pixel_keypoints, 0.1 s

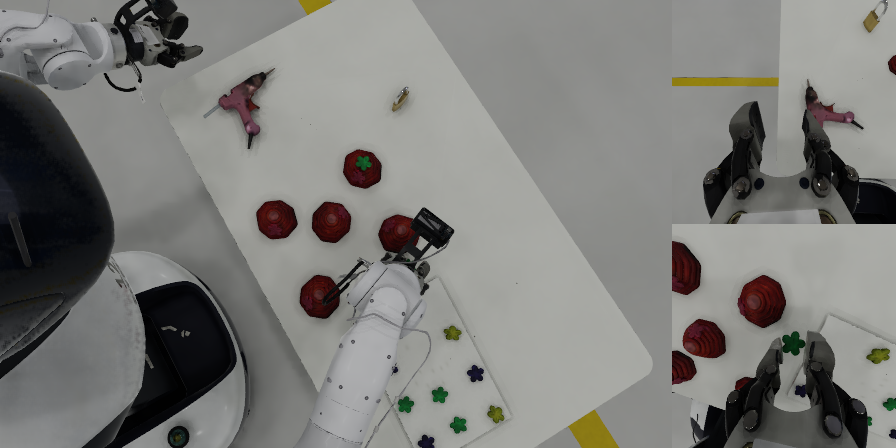R 138 80 1041, 26 -14 95, 78 62 -12, 27. L -274 -350 1044, 69 -31 65, 53 83 -17, 55. Camera 1107, 0 -20 -98

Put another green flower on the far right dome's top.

R562562507564533506580550507 L297234500367249499345199500
